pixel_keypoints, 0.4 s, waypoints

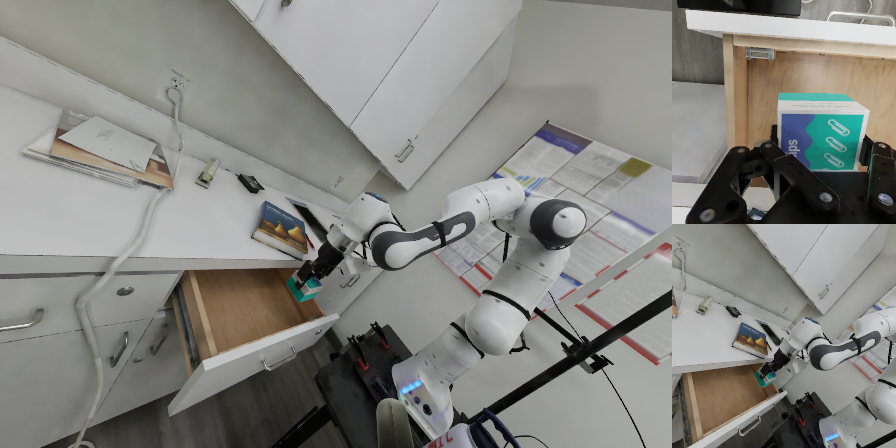R -93 188 646, -59 76 27, -52 -10 -85, 71. Camera 374, 61 -75 -26

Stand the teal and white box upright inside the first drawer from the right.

R477575524462612494450615550
